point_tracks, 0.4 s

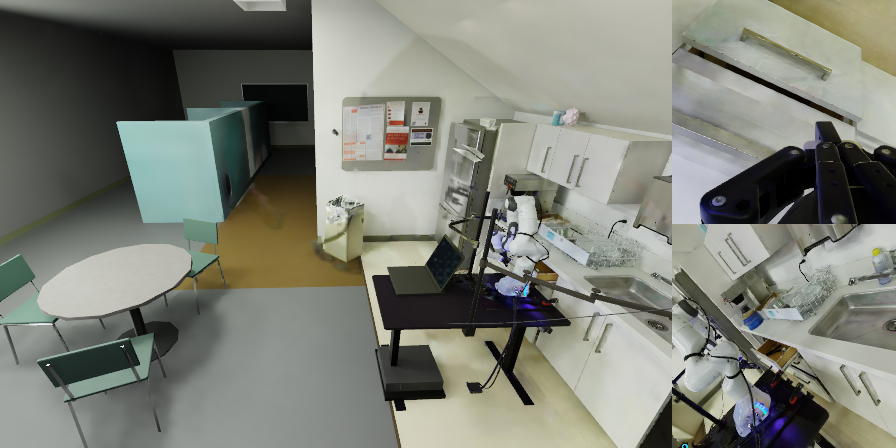R 1438 347 2690, 47 80 37, -40 -18 90, 0. Camera 2036, 0 -91 -41
0: (502.3, 254.3, 2.646)
1: (507.4, 265.5, 2.681)
2: (505.3, 264.8, 2.699)

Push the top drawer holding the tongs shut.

0: (502.2, 254.4, 2.648)
1: (507.2, 265.6, 2.683)
2: (505.0, 264.9, 2.702)
